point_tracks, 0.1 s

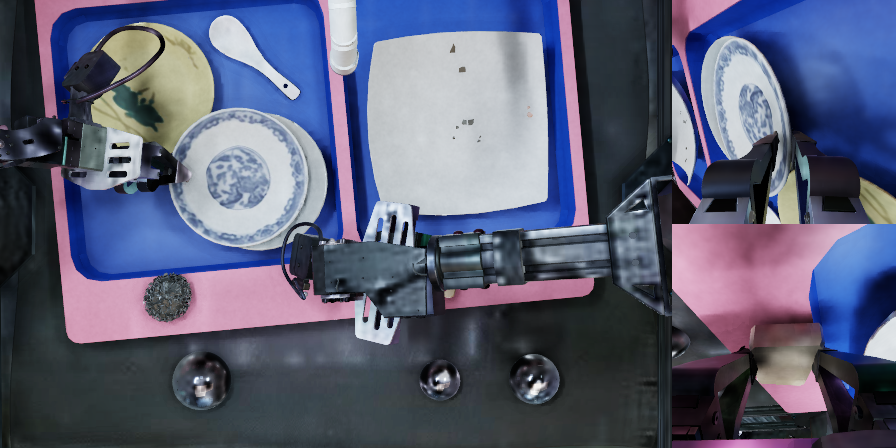R 106 59 805, 48 7 87, 16 -99 -1, 37. L -187 -58 802, 65 5 76, -76 -4 65, 7. Camera 859, 1 1 -100
0: (382.0, 273.3, 0.700)
1: (420.9, 297.1, 0.805)
2: (428.6, 250.1, 0.805)
10: (84.4, 163.6, 0.711)
11: (171.8, 175.4, 0.811)
12: (185.5, 175.3, 0.793)

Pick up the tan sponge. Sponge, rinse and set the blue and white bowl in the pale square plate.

0: (385.1, 279.9, 0.697)
1: (426.6, 287.9, 0.802)
2: (429.1, 271.3, 0.802)
10: (84.5, 163.8, 0.711)
11: (173.5, 175.4, 0.809)
12: (183.7, 175.4, 0.796)
